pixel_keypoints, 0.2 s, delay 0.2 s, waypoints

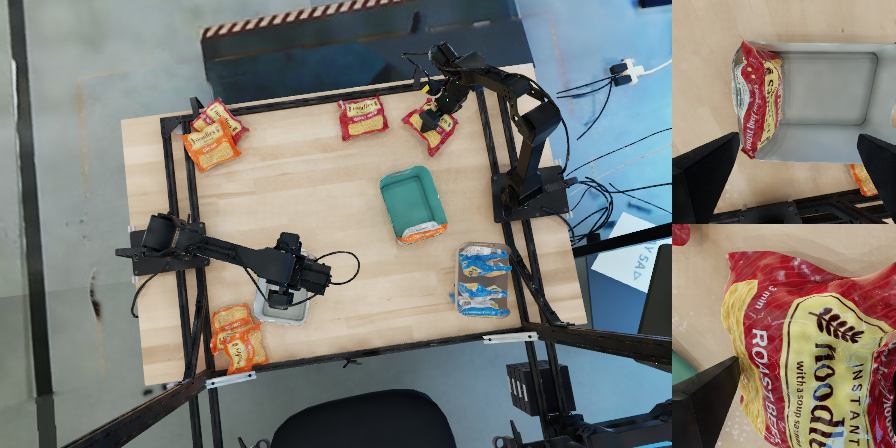R 274 -285 1476, -31 45 84, 65 -54 53, 79. L -124 118 1277, -3 13 99, -15 98 -14, 79. Camera 1448, 0 -15 -99

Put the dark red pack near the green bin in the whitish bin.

R619307506590357501599347492 L447568499447603499453540500
